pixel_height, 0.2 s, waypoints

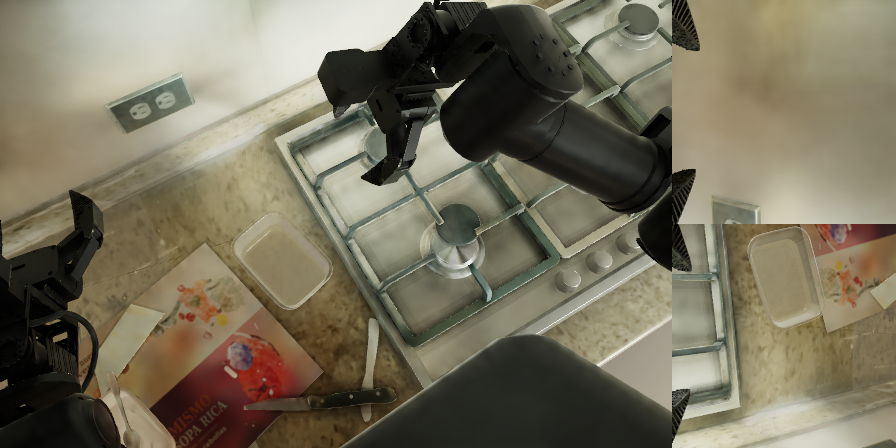R 14 637 364, -43 90 -4, -38 -14 92, 95. L -397 616 287, -34 24 91, 93 -3 36, 95. Camera 814, 0 93 37, 100 0 0

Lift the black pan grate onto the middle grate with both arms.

R363164148502494481500
